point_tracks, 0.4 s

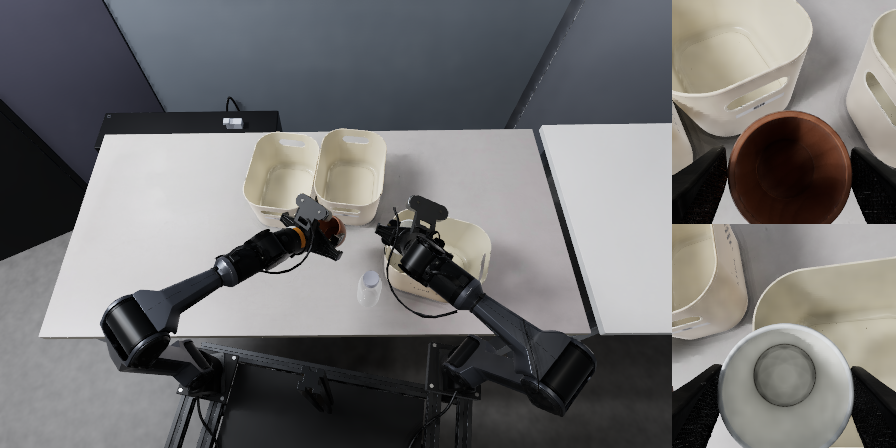R 163 27 892, 8 -17 98, 92 39 0, 73. L -21 11 954, 49 -20 85, 77 54 -32, 71. Camera 1045, -2 -46 -89
0: (417.0, 248.6, 0.775)
1: (390.9, 227.8, 0.893)
2: (430.0, 244.5, 0.892)
10: (297.7, 240.7, 0.852)
11: (342.1, 239.6, 0.939)
12: (312.4, 218.4, 0.969)

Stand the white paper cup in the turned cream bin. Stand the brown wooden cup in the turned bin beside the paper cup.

0: (432.3, 247.5, 0.807)
1: (425.1, 232.3, 0.926)
2: (443.1, 247.8, 0.919)
10: (310.9, 239.6, 0.842)
11: (350.5, 232.5, 0.929)
12: (334.5, 220.1, 0.947)
